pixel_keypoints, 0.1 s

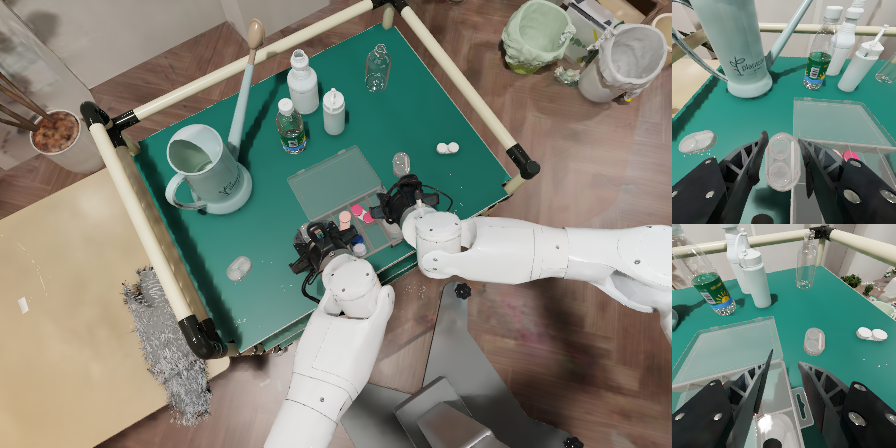R 120 -85 923, -22 -46 86, 97 -22 13, 41. L -57 17 874, -38 -41 83, 84 -52 13, 39. Camera 940, -1 -28 -96

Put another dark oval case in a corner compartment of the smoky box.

R586454525552431525580420524 L510545522492494508484500513
